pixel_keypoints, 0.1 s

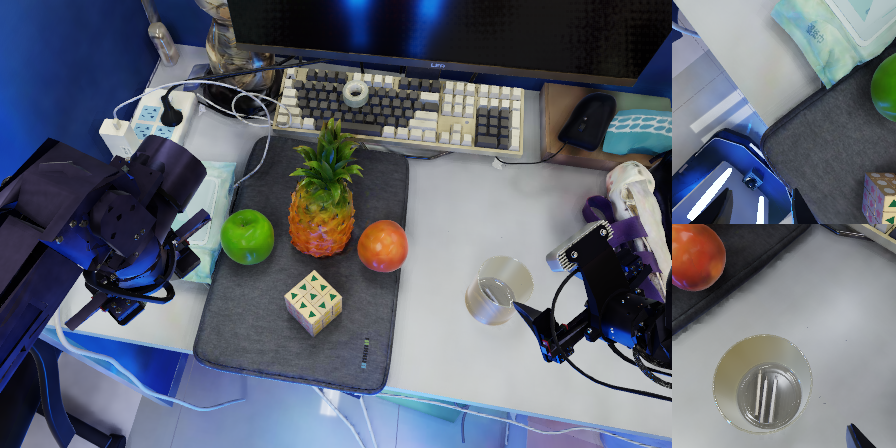R 266 82 654, -43 -19 88, 81 -51 29, 87. L -206 68 591, -18 32 93, 70 -63 34, 29. Camera 764, 0 -47 -88

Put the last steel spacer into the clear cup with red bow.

R800649497679638496740565500 L300548500339566501300613499
